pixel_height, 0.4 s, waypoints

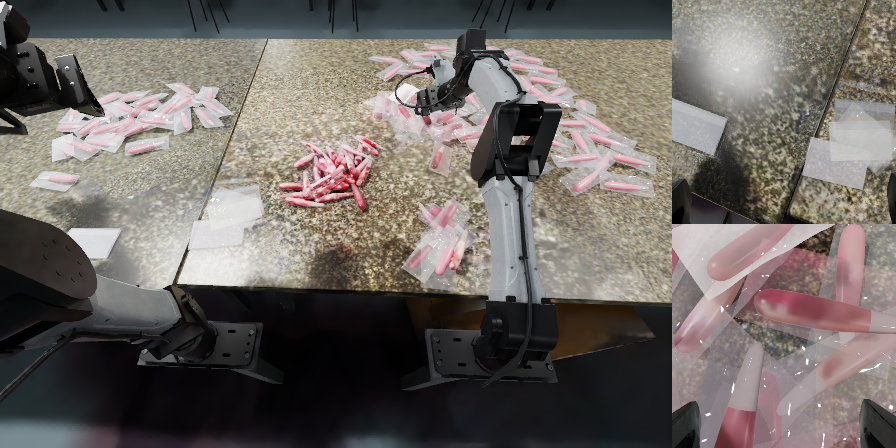R 268 498 740, -21 78 59, 95 1 33, 78. L -393 234 338, -17 87 47, 93 -1 36, 98. Camera 548, -1 83 55, 100 2 0

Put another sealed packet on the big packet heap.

R438120107494516501501 L057116314500500500501
